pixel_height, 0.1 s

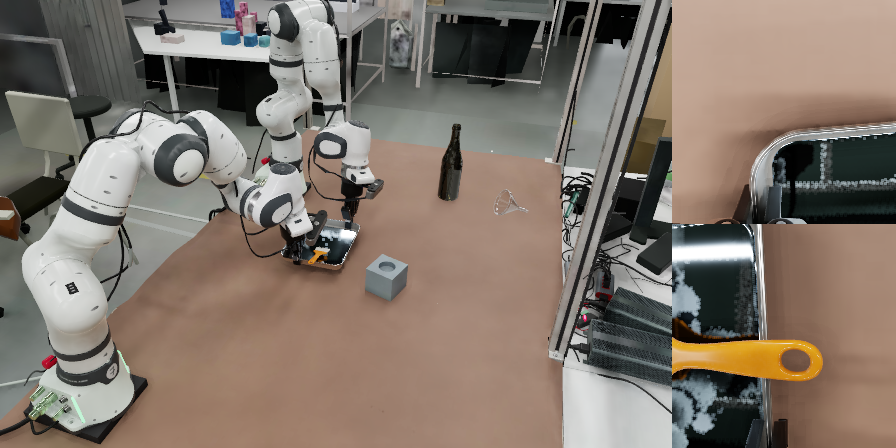R -119 973 1313, 6 98 17, -30 18 -94, 8. L 45 984 1532, -7 99 -15, -34 -16 -93, 10. Camera 1018, 0 54 84, 100 0 0

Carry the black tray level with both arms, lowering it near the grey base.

R295264028499502501492 L351227028499499499491
